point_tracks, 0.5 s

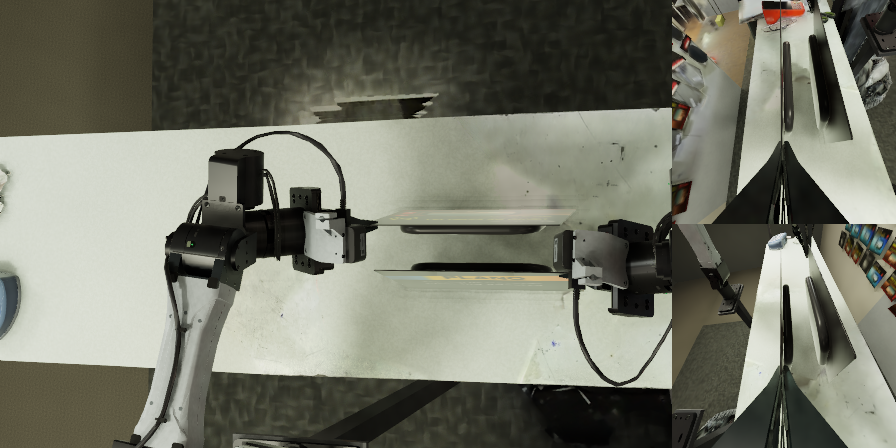R 274 58 1096, -60 11 79, 5 -98 17, 3. L 37 1 1171, 90 -8 44, 4 99 10, 2. Camera 1321, -31 -3 -95
0: (662.3, 266.6, 1.001)
1: (571.7, 283.4, 1.094)
2: (571.9, 264.2, 1.098)
10: (276.8, 232.6, 1.119)
11: (366.2, 233.9, 1.172)
12: (365.7, 215.9, 1.170)

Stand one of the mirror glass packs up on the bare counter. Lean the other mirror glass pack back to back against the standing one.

0: (663.2, 260.7, 1.007)
1: (573.0, 276.8, 1.100)
2: (573.2, 259.9, 1.104)
10: (275.6, 238.6, 1.122)
11: (363.2, 237.7, 1.180)
12: (362.6, 221.8, 1.177)
